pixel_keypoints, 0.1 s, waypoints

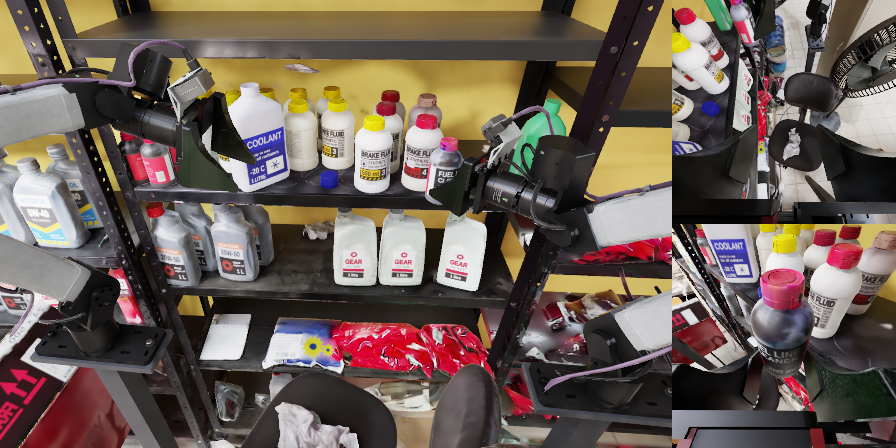R 200 -70 739, -68 -40 62, 73 -39 56, 52. L -154 -89 648, 96 29 5, -15 62 -77, 80. Camera 460, -1 -81 -59

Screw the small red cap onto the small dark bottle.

R683472509616441525626433493 L329385516397436538409383535
